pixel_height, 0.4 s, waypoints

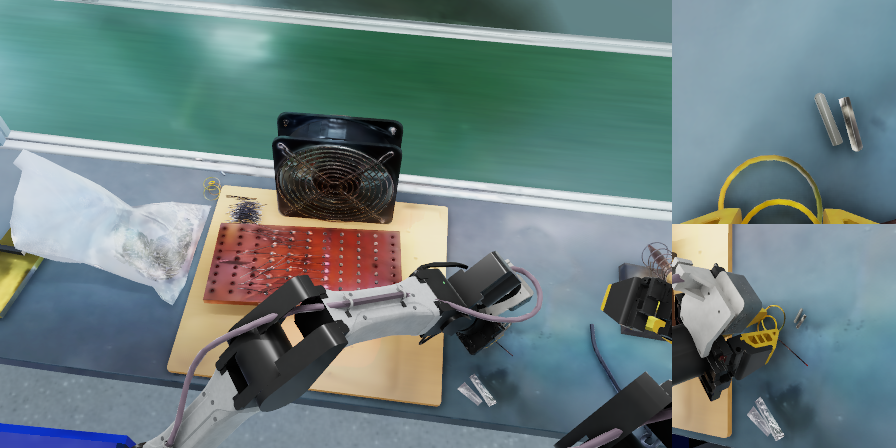R 391 742 346, -39 76 52, 85 52 -11, 94. L 242 952 430, 45 85 26, 50 0 -87, 25. Camera 968, 0 84 55, 100 0 0

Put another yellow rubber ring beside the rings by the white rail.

R637314226500500500500 L486310067503500495493
